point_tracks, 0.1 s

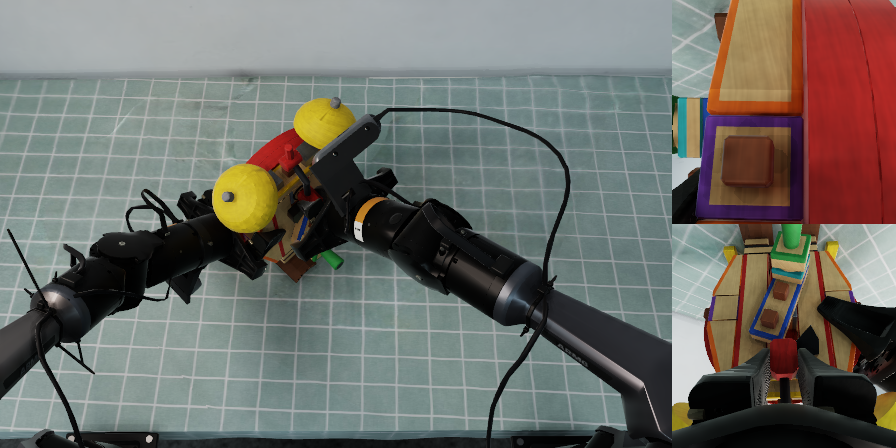R -26 -27 722, -51 -19 84, -72 62 -30, 21. L -104 -3 787, 55 -23 80, -71 -64 30, 61. Camera 852, 0 -40 -92
0: (369.7, 219.9, 0.621)
1: (327.4, 191.8, 0.728)
2: (302.7, 212.2, 0.716)
10: (190.9, 245.4, 0.691)
11: (238.1, 202.8, 0.799)
12: (278.4, 241.3, 0.775)

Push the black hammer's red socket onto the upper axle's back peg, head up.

0: (364.9, 213.7, 0.617)
1: (314.0, 188.2, 0.718)
2: (301.7, 198.4, 0.712)
10: (199.4, 252.1, 0.688)
11: (260.9, 221.5, 0.788)
12: (279.0, 242.7, 0.775)
